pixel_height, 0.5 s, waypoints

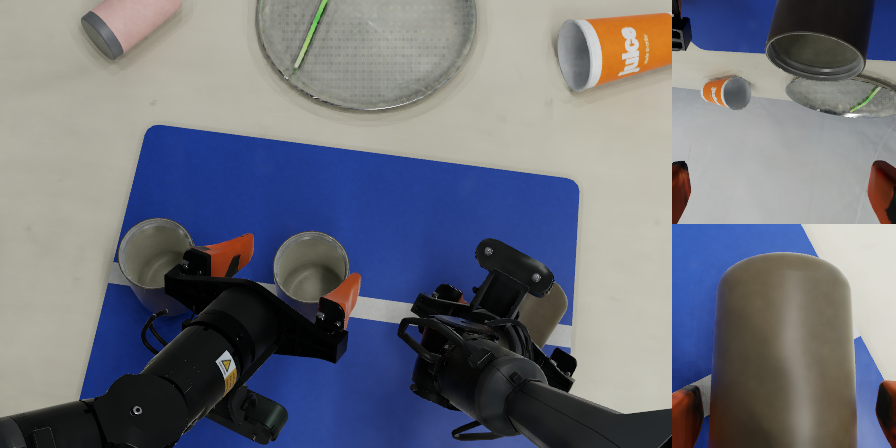R 171 944 256, 35 88 32, 82 -12 -56, 99. L -35 795 276, 46 54 70, -88 21 42, 99. Camera 993, 0 93 37, 100 0 0

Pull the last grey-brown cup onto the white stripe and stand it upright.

R505341046502498497501 L281269199498500500501
